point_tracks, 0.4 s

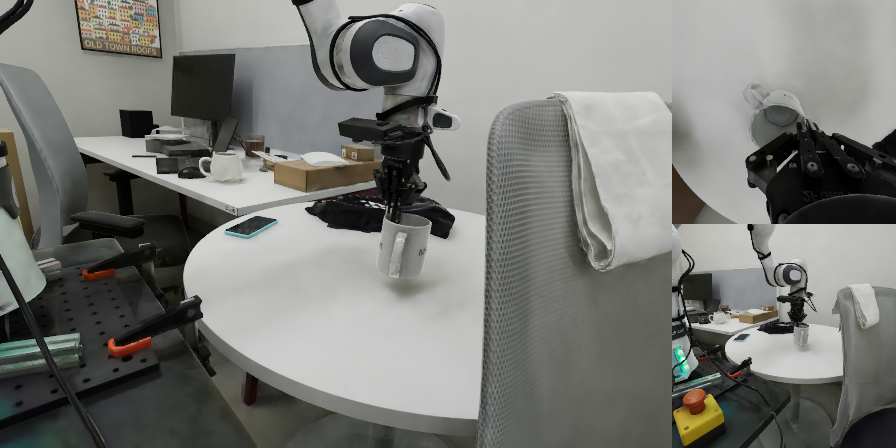R 104 -8 697, -9 95 30, -49 -31 82, 6. Camera 322, 6 -95 -32
0: (401.9, 153.8, 0.661)
1: (397.1, 221.7, 0.687)
2: (388.4, 217.5, 0.708)

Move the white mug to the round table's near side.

0: (365.6, 150.0, 0.650)
1: (363.0, 218.6, 0.680)
2: (357.1, 215.4, 0.696)
